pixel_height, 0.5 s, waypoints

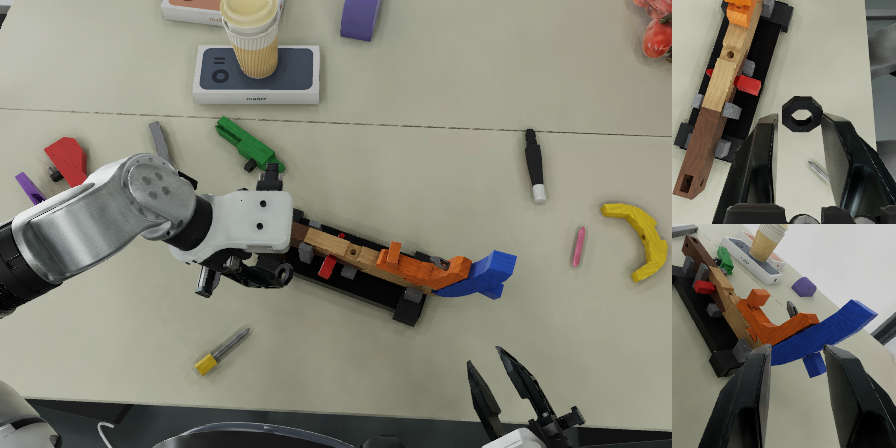R 143 541 99, -40 8 91, 75 -55 37, 26. L -57 535 192, 59 80 -9, -10 -4 -99, 22. Camera 683, 0 91 41, 100 0 0

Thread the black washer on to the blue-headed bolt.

R488365142500500500501 L348240159498512472489
